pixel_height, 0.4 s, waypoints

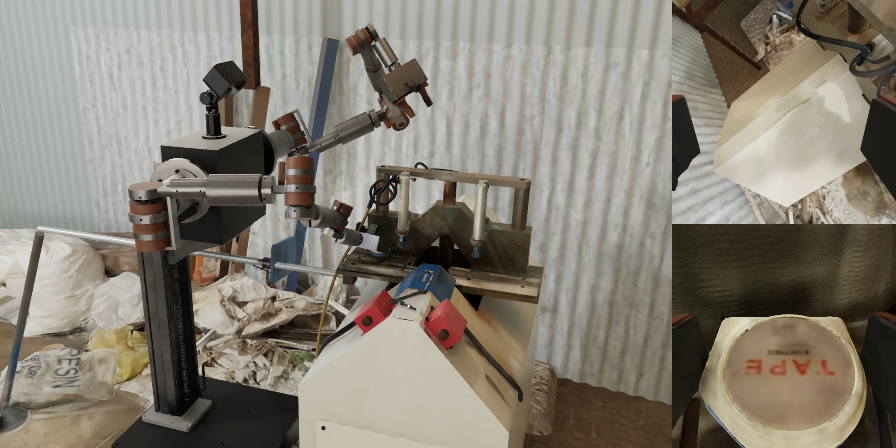R 135 766 1911, 51 42 75, 83 -1 -56, 65. L 269 381 2126, 54 81 -23, -75 35 -56, 72. Camera 821, 0 34 94, 100 0 0

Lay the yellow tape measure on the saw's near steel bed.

R381246049500502500489 L420108440500500500500
